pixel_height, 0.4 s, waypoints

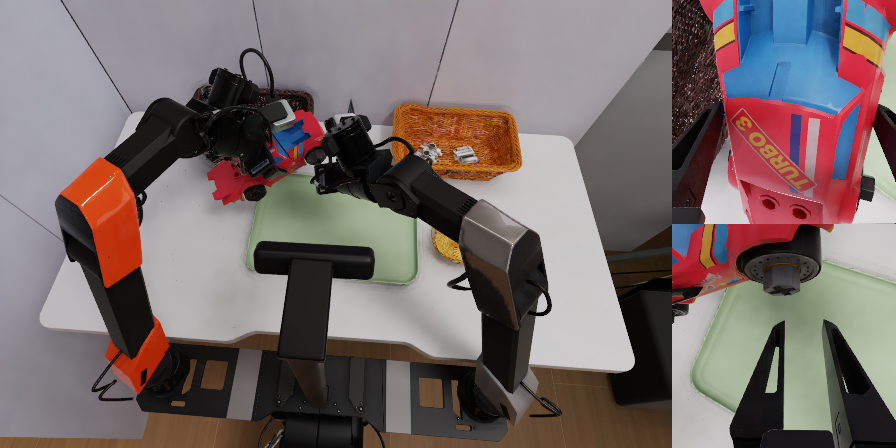R -9 607 455, -38 68 62, 92 22 33, 21. L -122 598 498, 35 80 49, 48 30 -83, 90. Camera 799, 0 87 49, 100 -1 0

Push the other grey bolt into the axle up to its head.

R361177194501499496572 L276155194499500502460
